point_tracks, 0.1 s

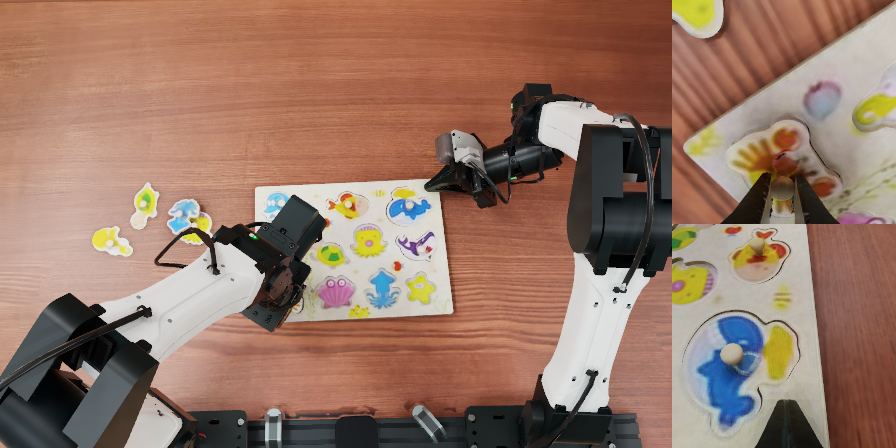R 155 -60 929, -82 26 51, -4 -91 40, 0. L -82 111 866, 5 29 95, 52 -82 23, 10. Camera 880, -1 -33 -94
0: (505.9, 163.0, 0.868)
1: (433.7, 191.8, 0.925)
2: (432.4, 180.7, 0.933)
10: (268.3, 282.7, 0.752)
11: (286.7, 289.8, 0.870)
12: (275.7, 307.2, 0.863)

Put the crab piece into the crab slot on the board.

0: (504.6, 171.5, 0.880)
1: (437.1, 204.2, 0.943)
2: (435.6, 193.6, 0.952)
10: (273.7, 284.4, 0.752)
11: (290.0, 294.6, 0.869)
12: (282.4, 305.8, 0.864)
